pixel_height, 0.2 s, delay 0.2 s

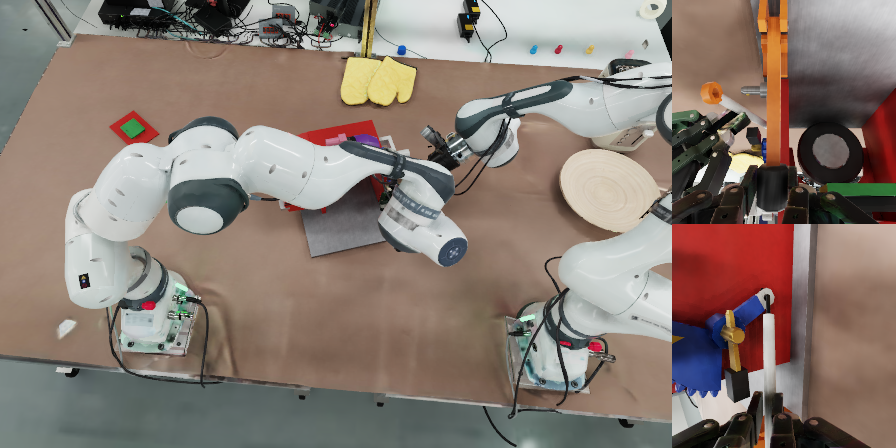R 210 1030 624, -72 63 -29, 59 78 21, 9. L 168 948 575, -20 59 78, -97 0 -24, 26. Camera 1110, 1 90 44, 100 -1 0

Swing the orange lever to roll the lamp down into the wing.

R400191085502517493491 L394188164501500501475
